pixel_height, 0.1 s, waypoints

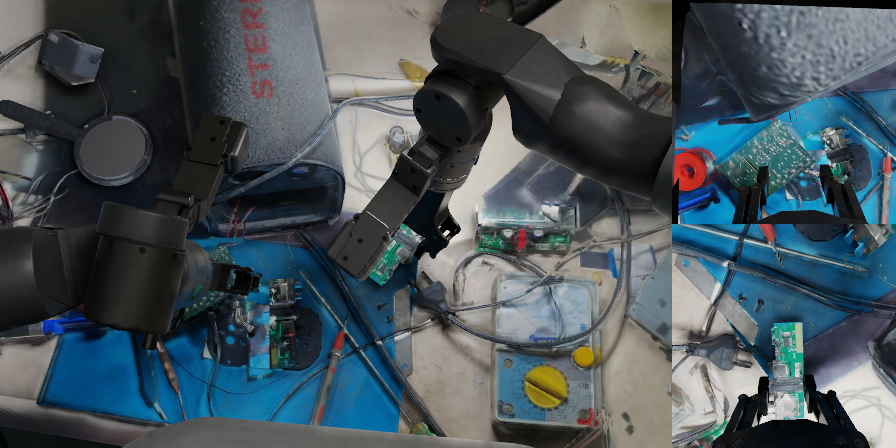R 79 784 289, -11 98 -14, -78 0 63, 32. L -117 723 230, 8 95 30, 97 0 -24, 50. Camera 814, 0 93 36, 100 0 0

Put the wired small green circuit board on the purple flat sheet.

R412227046500507504468 L219273091500500500499
